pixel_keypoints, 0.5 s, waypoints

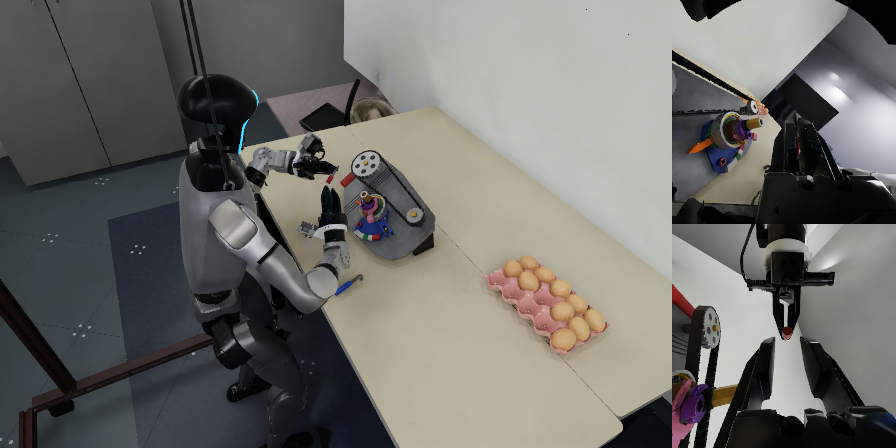R -15 -79 1133, -10 -95 28, -52 -19 -83, 26. L -7 -136 1140, 84 12 -53, -51 -18 -84, 5. Camera 863, 0 -74 -67

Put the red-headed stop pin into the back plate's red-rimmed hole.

R493510510497442503489436508 L459413500496416503499419497
